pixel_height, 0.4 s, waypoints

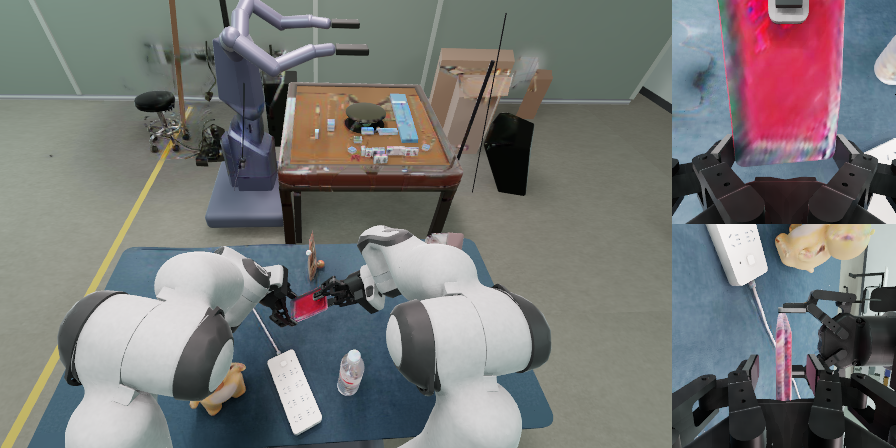R -7 901 569, -82 57 -5, -57 -82 -3, 43. L -95 960 565, 57 82 3, 6 0 -100, 83. Camera 1081, 3 71 70, 100 -4 0

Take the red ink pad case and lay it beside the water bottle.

R322299180500500500457 L294310121500500500460
